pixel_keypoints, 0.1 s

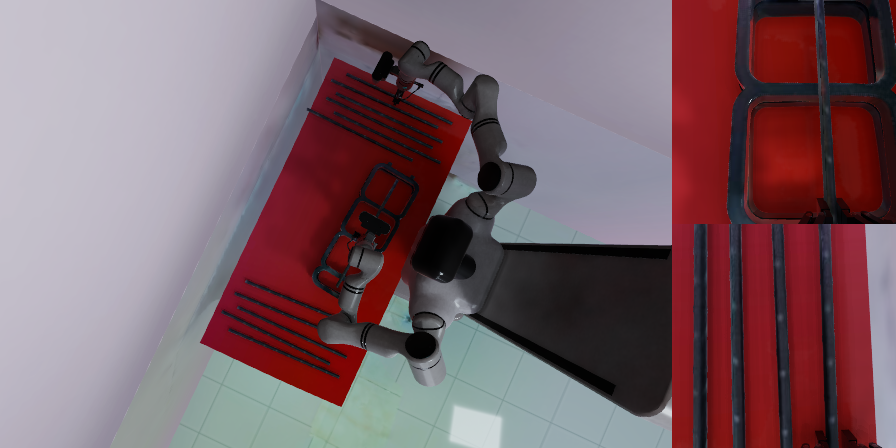R 231 -470 1335, 2 0 100, 44 -90 -1, 19. L 102 48 1261, 10 -13 99, 87 50 -2, 11. Camera 1326, 0 -4 -100

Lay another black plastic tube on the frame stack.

R567293500561317500563306500 L528530500532523500526518500
